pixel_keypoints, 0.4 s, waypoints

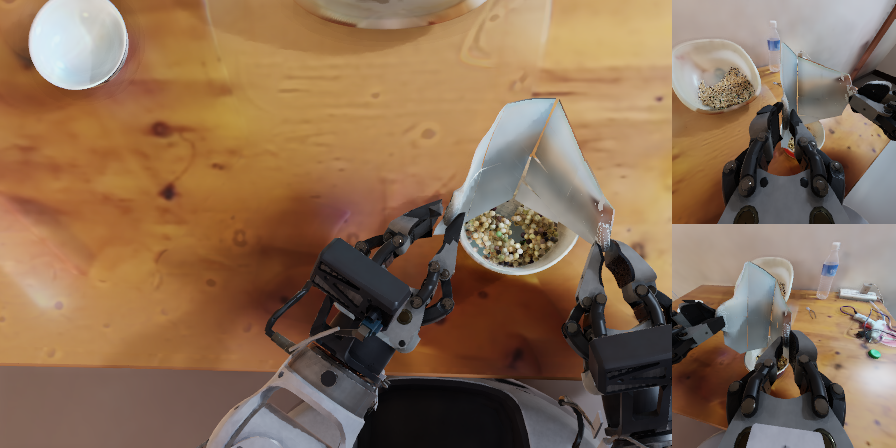R 219 21 660, -17 -96 22, 98 -19 -10, 8. L 93 -4 678, 57 -81 10, 81 55 -21, 8. Camera 874, -13 -5 -99

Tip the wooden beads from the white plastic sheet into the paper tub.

R803758500754540499778534500 L529670499620503501600484499
